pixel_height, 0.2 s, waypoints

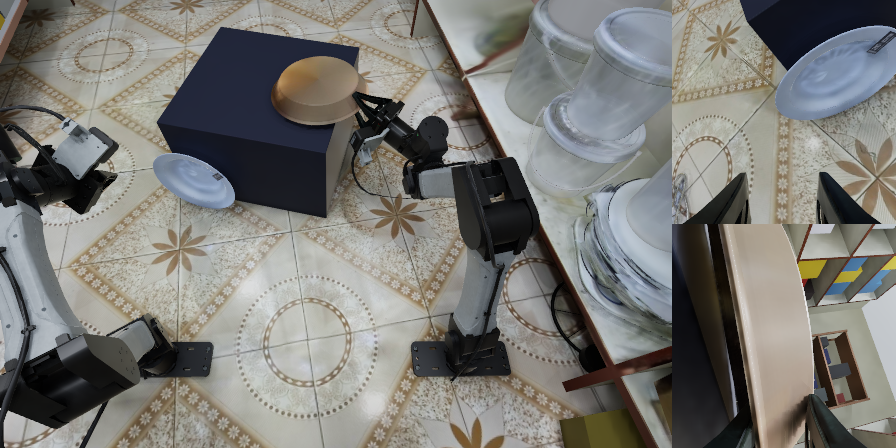R 51 555 653, -77 -27 57, 23 -96 -14, 23. L -413 532 438, 12 64 76, 78 41 -47, 35. Camera 829, 1 85 53, 100 -1 0

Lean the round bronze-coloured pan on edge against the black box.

R355081326508500508495 L102171296500500500501
